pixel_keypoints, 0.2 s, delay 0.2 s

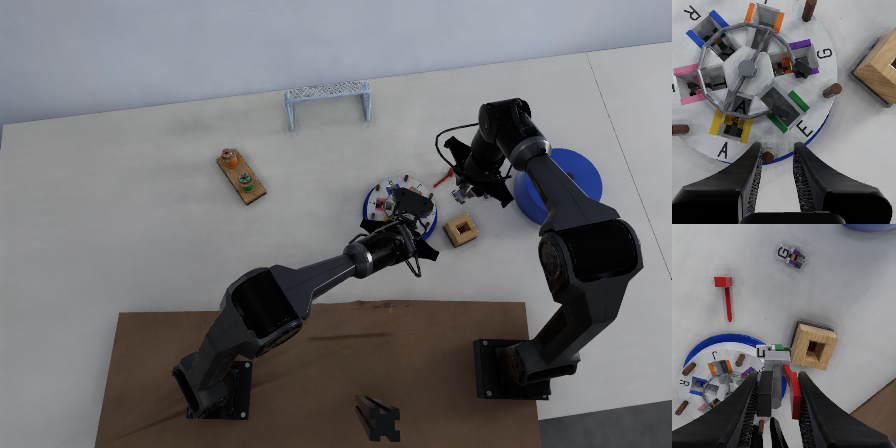R 266 -75 917, 0 33 94, 61 75 -27, 26. L 139 28 980, 18 -1 98, 89 42 -16, 24. Camera 991, -1 -33 -95

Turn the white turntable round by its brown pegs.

R648404500624434499637456501 L579528493585523496567516493
